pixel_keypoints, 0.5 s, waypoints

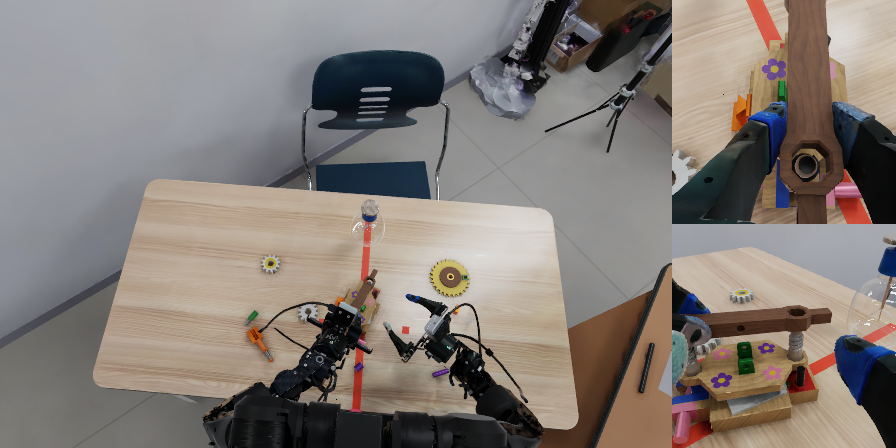R 143 202 1132, -76 -58 28, 65 -68 35, 79. L 41 216 1170, 41 -44 80, 88 42 -22, 22. Camera 1249, 1 -44 -90

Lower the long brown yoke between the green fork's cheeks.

R602678501547654499574604501 L496681507520637509513631505
